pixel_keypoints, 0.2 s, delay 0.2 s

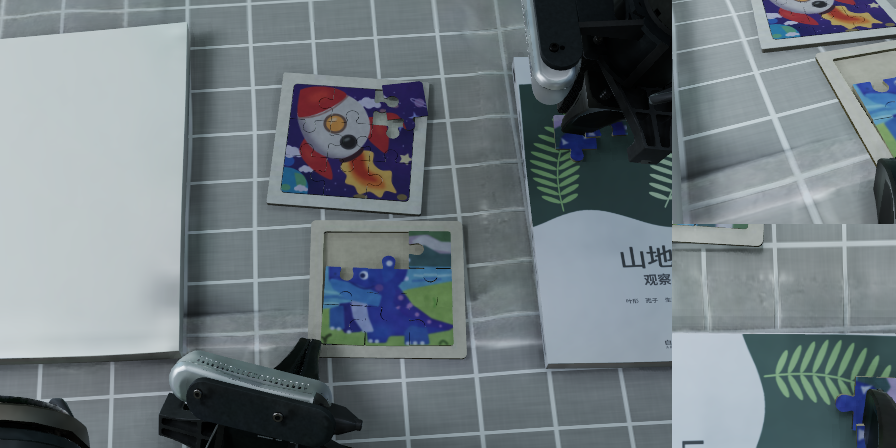R 167 -77 761, -28 39 88, -3 -92 40, 6. L -19 90 731, 24 -61 76, 96 24 -12, 0. Camera 711, -2 -43 -90

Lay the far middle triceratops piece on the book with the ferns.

R869187526783354523779313520 L417892500485711500456700500
